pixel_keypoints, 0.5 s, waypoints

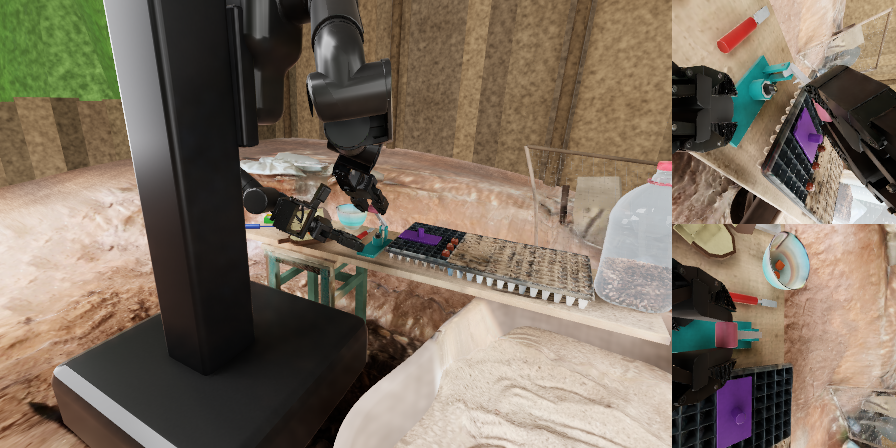R 116 -43 1088, 37 46 81, 86 16 -49, 30. L 73 65 1111, 87 38 31, 19 32 -93, 0. Camera 447, 0 -95 -32

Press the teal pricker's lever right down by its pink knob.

R524451492527479498546484490 L489508494523531494521527494
